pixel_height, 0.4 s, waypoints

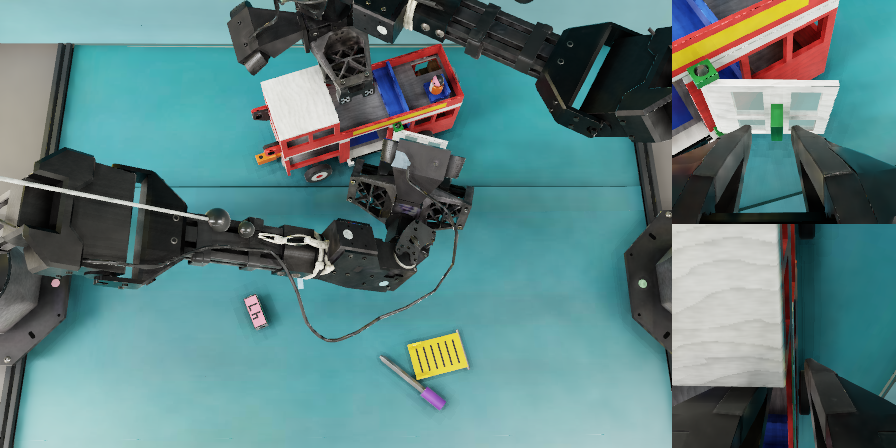R -1 705 420, 5 100 -3, -32 4 95, 15. L 101 743 318, 23 48 85, 96 0 -26, 21. Camera 809, -1 96 29, 100 1 0

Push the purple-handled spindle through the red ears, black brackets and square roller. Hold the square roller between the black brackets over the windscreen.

R341076104500500500501 L417159070500500499501
